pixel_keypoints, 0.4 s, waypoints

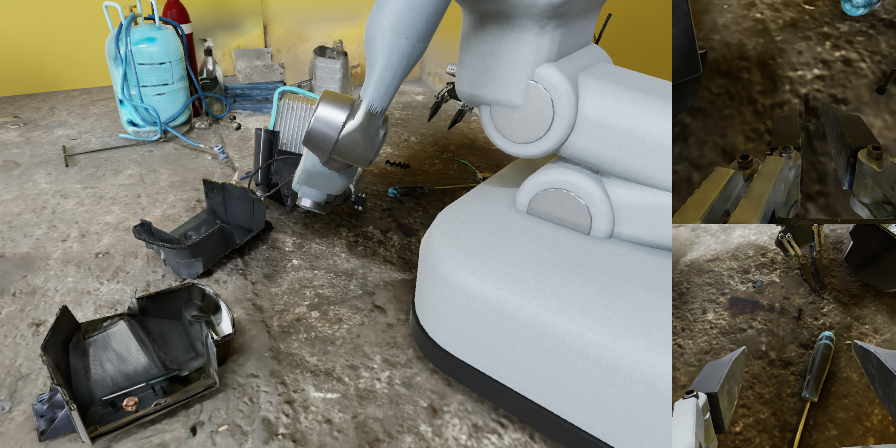R 273 -266 1351, -57 82 -3, -62 -41 67, 70. L 71 -49 1380, 38 14 91, 88 24 -41, 17. Camera 690, 0 -85 -52

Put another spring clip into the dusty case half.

R628295500 L511461507531476508522472505
